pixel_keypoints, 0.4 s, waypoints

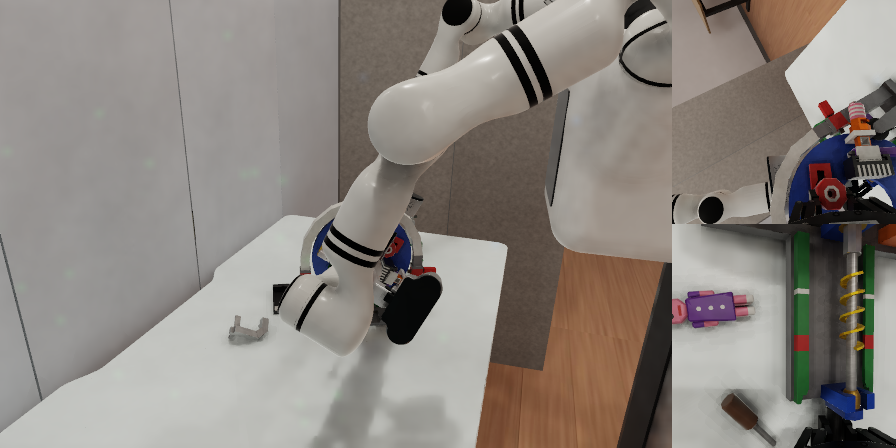R 31 91 1126, -34 88 32, -94 -29 -19, 14. L 77 36 849, 29 -17 94, -46 84 29, 26. Camera 515, 0 -93 -37

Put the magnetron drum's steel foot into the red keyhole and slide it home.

R534489501519565498510560501 L533567504545543499552529507
